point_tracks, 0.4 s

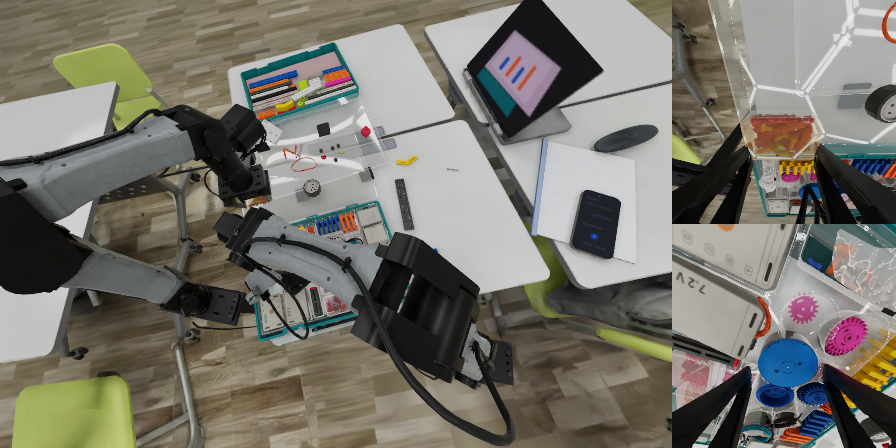R -90 106 578, 11 36 92, -63 -69 35, 73. L -202 -61 616, 9 38 92, 97 -26 1, 64. Camera 618, -10 -36 -93
0: (282.2, 256.6, 0.467)
1: (309.9, 283.9, 0.562)
2: (287.2, 254.3, 0.594)
10: (233.6, 172.8, 0.506)
11: (272.3, 195.6, 0.617)
12: (240.3, 204.2, 0.616)

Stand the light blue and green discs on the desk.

0: (283.6, 258.0, 0.477)
1: (310.9, 284.9, 0.572)
2: (288.4, 255.4, 0.605)
10: (233.6, 172.8, 0.506)
11: (264.5, 197.7, 0.616)
12: (248.1, 202.1, 0.616)
